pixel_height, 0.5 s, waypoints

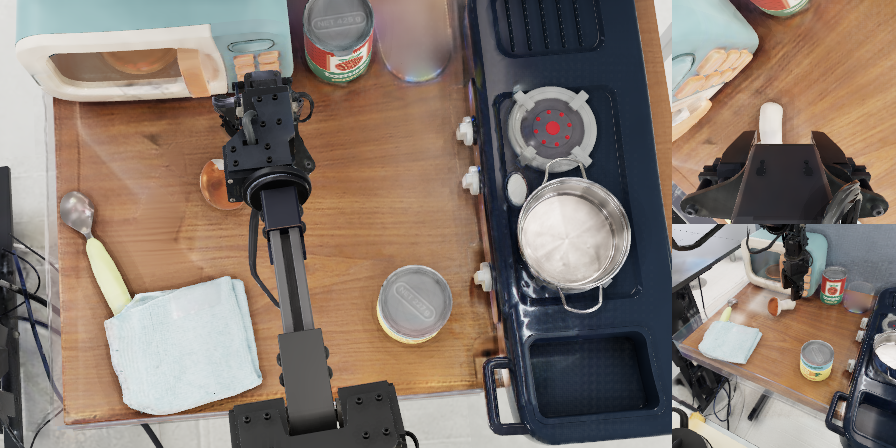R -64 917 264, -8 99 12, 81 13 -57, 45. Camera 992, 0 98 20, 100 0 0

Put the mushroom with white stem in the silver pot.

R246144070501500502501
